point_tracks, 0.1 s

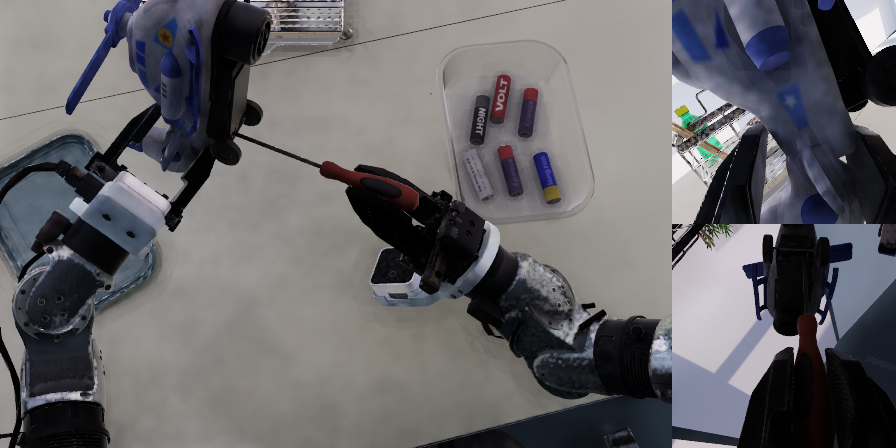R 22 -29 591, -80 -55 -25, -33 74 -58, 18. L -111 -79 616, 58 -80 13, 76 59 26, 40. Camera 700, 0 -33 -94
0: (486.8, 270.2, 0.621)
1: (373.0, 166.9, 0.602)
2: (357.7, 203.0, 0.580)
10: (97.5, 247.7, 0.601)
11: (224.1, 146.8, 0.624)
12: (161.0, 98.2, 0.608)

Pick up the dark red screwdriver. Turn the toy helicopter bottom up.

0: (498.1, 277.8, 0.619)
1: (380.0, 184.3, 0.594)
2: (372.1, 204.1, 0.583)
10: (97.5, 246.6, 0.600)
11: (204.9, 130.5, 0.617)
12: (184.2, 114.1, 0.611)
